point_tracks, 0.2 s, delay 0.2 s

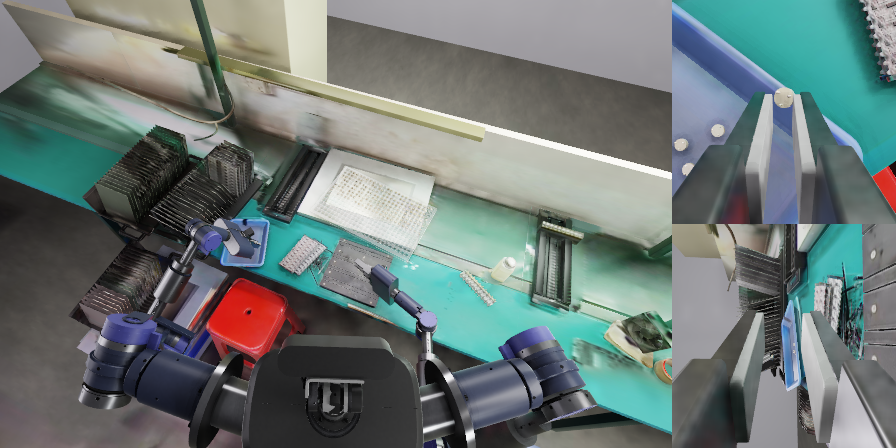R 82 144 1277, -68 -52 52, 13 61 78, 16. L -307 77 1350, 40 21 89, 59 69 -43, 9. Camera 1272, 2 -54 -84
0: (383.4, 284.0, 1.215)
1: (358.2, 261.3, 1.263)
2: (359.0, 266.5, 1.292)
10: (235.3, 238.7, 1.243)
11: (257.6, 246.9, 1.344)
12: (253.9, 241.6, 1.356)

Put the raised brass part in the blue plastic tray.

0: (383.7, 284.5, 1.216)
1: (358.5, 261.9, 1.265)
2: (359.3, 266.9, 1.292)
10: (223.1, 232.4, 1.266)
11: (239.1, 244.5, 1.373)
12: (235.2, 240.9, 1.381)
